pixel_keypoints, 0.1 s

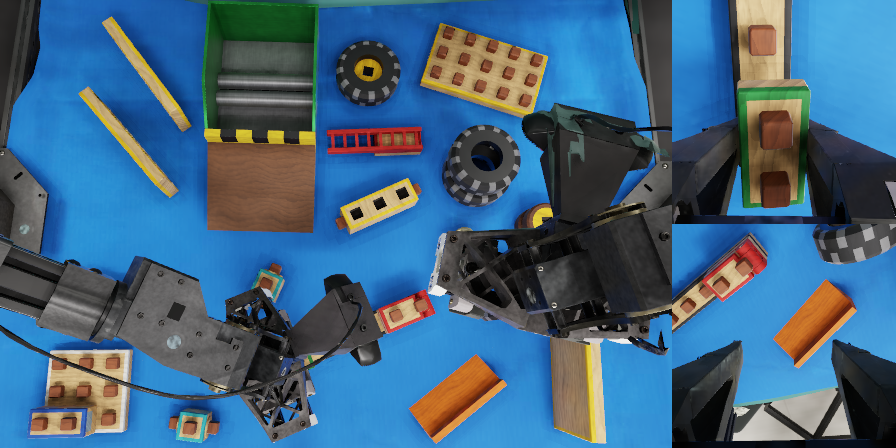R 146 65 462, -2 22 98, 97 25 -4, 45. L -58 165 618, 14 29 95, 37 87 -33, 28. Camera 681, 2 -21 -98

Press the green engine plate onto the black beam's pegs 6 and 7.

R723587500626594500702624500 L421699510453728513442684506
